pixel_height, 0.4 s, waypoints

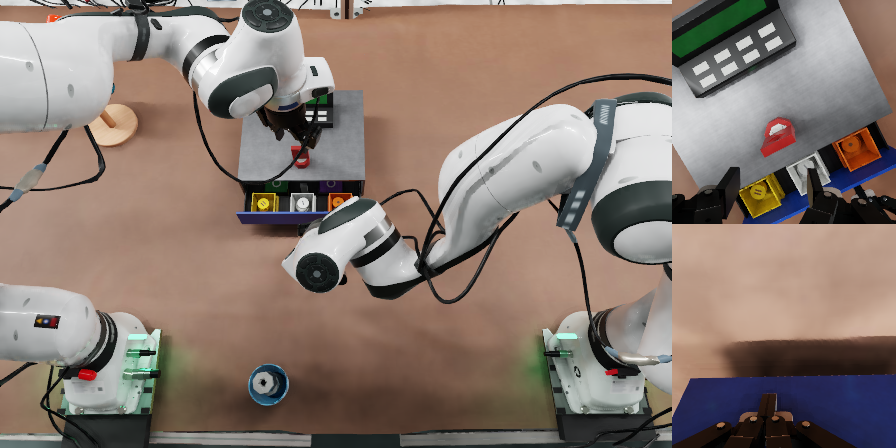R -28 958 367, 3 84 55, -100 1 3, 0. L -98 810 496, 1 100 4, 88 1 -48, 59. Camera 1033, -1 93 36, 100 1 0

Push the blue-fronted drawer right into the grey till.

R324208076502497500500 L296142211496476501499
